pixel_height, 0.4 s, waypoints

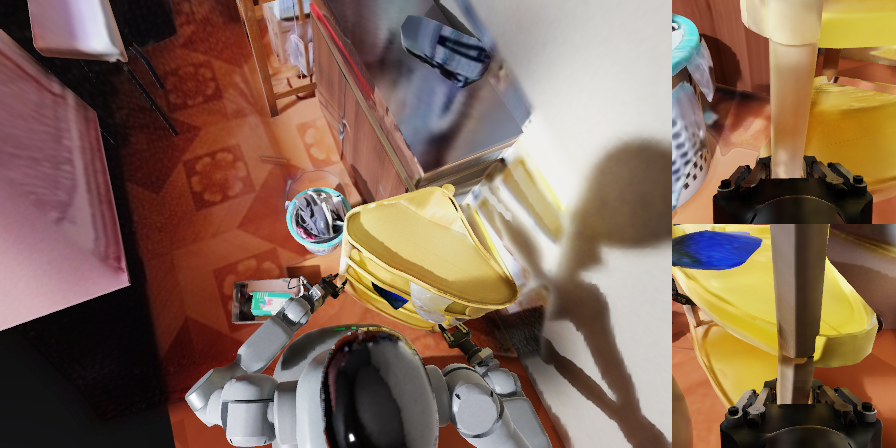R 380 1354 153, -41 54 73, 87 1 49, 31. L 32 1419 322, 57 61 55, 70 0 -72, 31. Camera 1559, 0 93 36, 100 0 0

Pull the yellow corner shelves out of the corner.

R424316208502491500469 L327280151502490499469
